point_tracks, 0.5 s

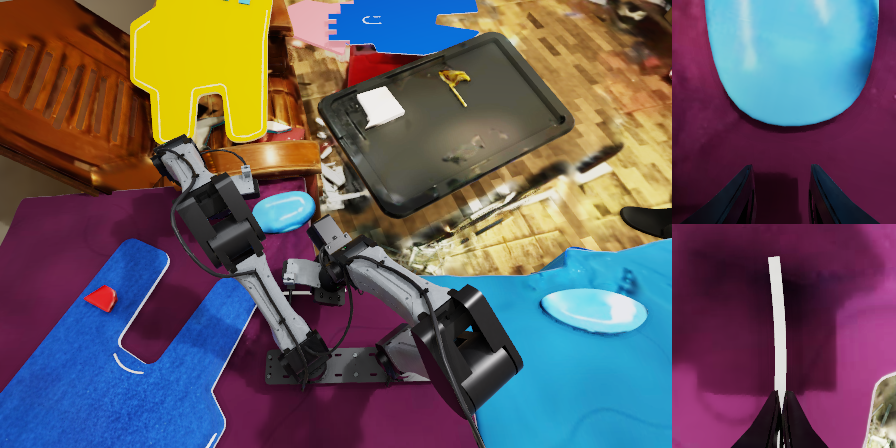R -45 153 813, -40 44 81, 2 -87 49, 4. L -249 -37 915, 35 35 87, 25 86 -45, 31. Camera 838, -2 -48 -88
0: (337.2, 274.1, 0.716)
1: (315.8, 296.6, 0.807)
2: (316.3, 286.2, 0.819)
10: (207.6, 188.9, 0.811)
11: (239.8, 218.1, 0.903)
12: (237.2, 201.2, 0.927)

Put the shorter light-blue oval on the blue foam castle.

0: (337.5, 275.4, 0.724)
1: (316.2, 296.6, 0.816)
2: (316.6, 288.2, 0.826)
10: (213.0, 192.1, 0.820)
11: (247.0, 231.6, 0.895)
12: (241.5, 195.5, 0.949)
